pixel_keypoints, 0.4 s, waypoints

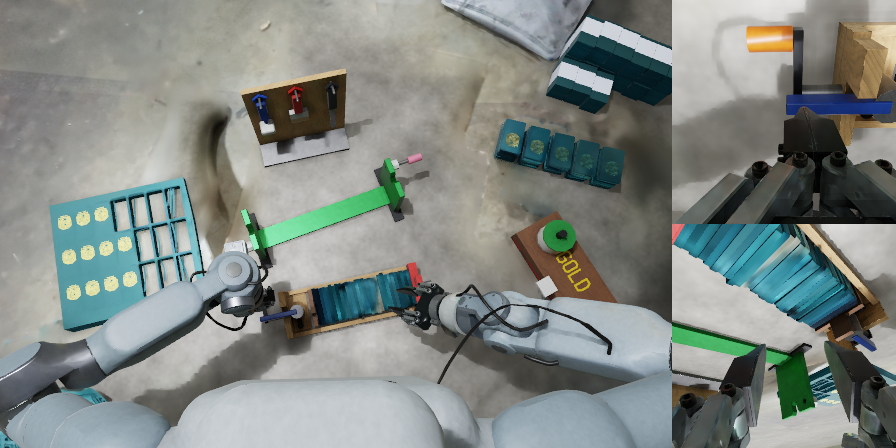R 129 162 1136, -56 -1 83, -48 82 -31, 40. L -171 194 1204, 3 34 94, 98 -21 5, 0. Camera 1329, 0 -23 -97

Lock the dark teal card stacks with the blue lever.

R617628492593597500575621505 L416610500430625500421628500
